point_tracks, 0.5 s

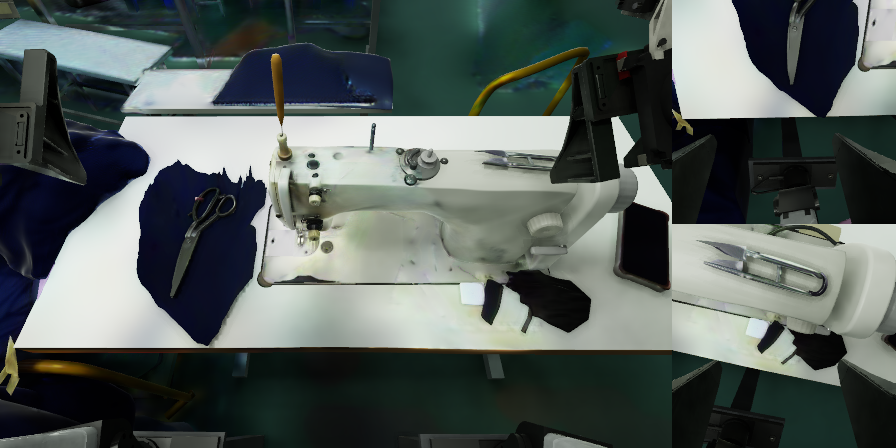R 276 -66 351, -11 -3 99, 97 -20 10, 87. L -310 -55 339, 3 10 99, 100 -1 -3, 87. Camera 558, -1 -52 -86
0: (750.9, 135.7, 0.232)
1: (551.4, 171.2, 0.345)
2: (641.5, 152.6, 0.357)
10: (-137.8, 122.6, 0.220)
11: (83.5, 168.9, 0.338)
12: (-18.7, 170.6, 0.340)

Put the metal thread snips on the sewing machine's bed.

0: (750.2, 142.2, 0.250)
1: (548.9, 172.6, 0.344)
2: (610.8, 127.4, 0.372)
